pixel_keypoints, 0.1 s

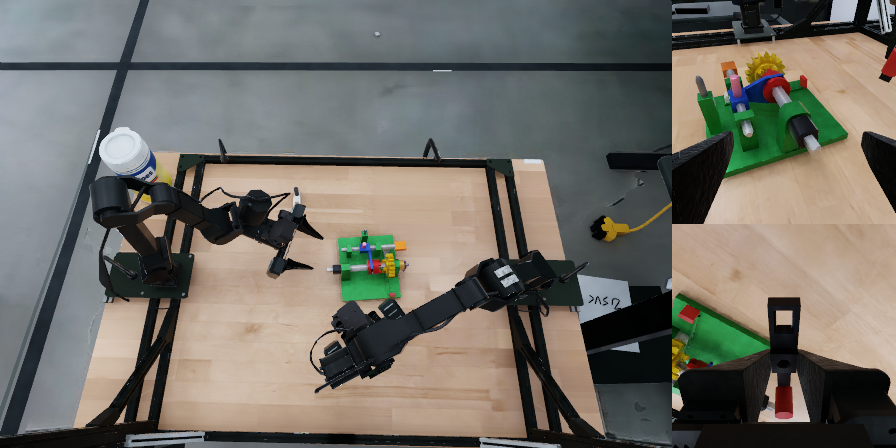R 59 240 908, -9 3 100, -80 59 -9, 20. L -55 69 973, 90 39 20, -30 87 -38, 78. Camera 1021, 0 -41 -91

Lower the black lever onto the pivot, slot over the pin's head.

R526624519526606516516614518 L433514500471571499484514502
